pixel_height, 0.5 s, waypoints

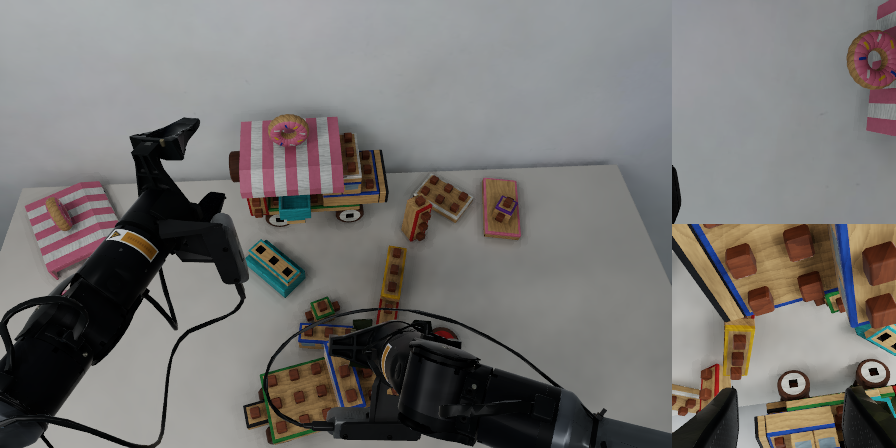R 57 602 221, -11 85 52, -99 -12 -1, 44. L -154 452 369, 28 21 94, 11 96 -25, 98. Camera 800, 0 84 54, 100 0 0

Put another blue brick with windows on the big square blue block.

R431312216498530516501 L200179299473478488501
